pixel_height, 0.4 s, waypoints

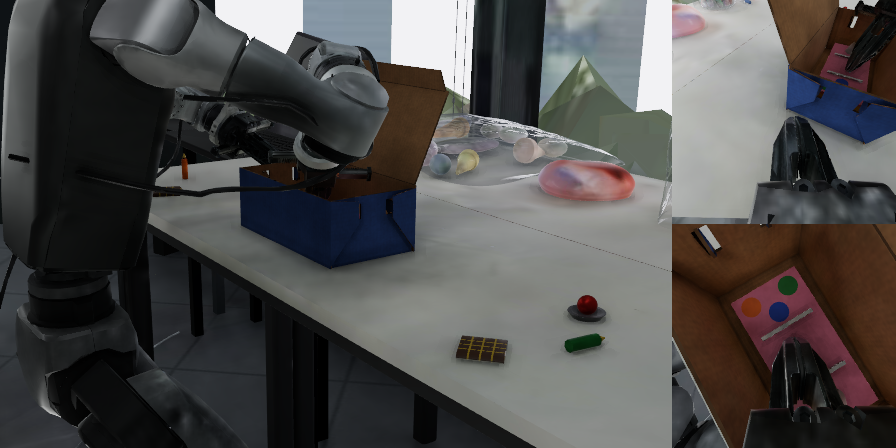R -24 281 1088, -7 83 55, 100 2 9, 0. L -81 260 1235, 78 47 -42, -48 0 -88, 0. Camera 326, 0 27 96, 100 0 0

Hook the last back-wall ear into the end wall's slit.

R313211037496499500500 L275163067501496506513
